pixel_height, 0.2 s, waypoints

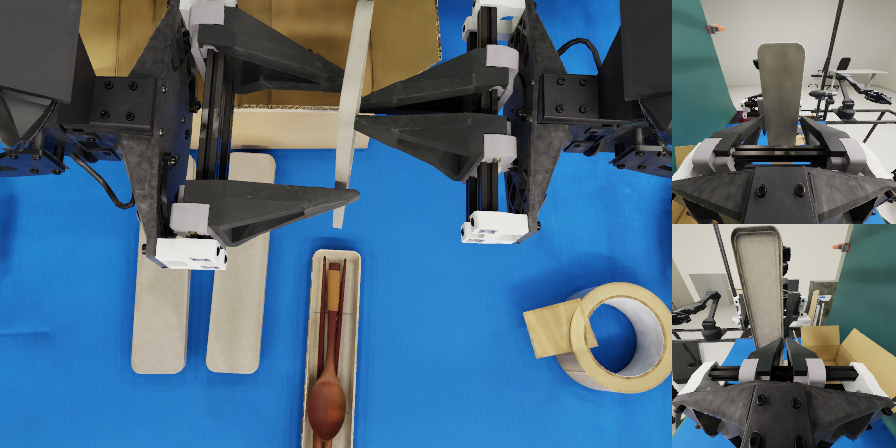R 29 361 149, -100 1 5, 5 0 100, 2. L 8 329 122, 100 0 -4, -4 0 -100, 60. Camera 681, 2 98 21, 100 -2 0

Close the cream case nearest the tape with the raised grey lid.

R371114320500500500498 L340137352500500500499
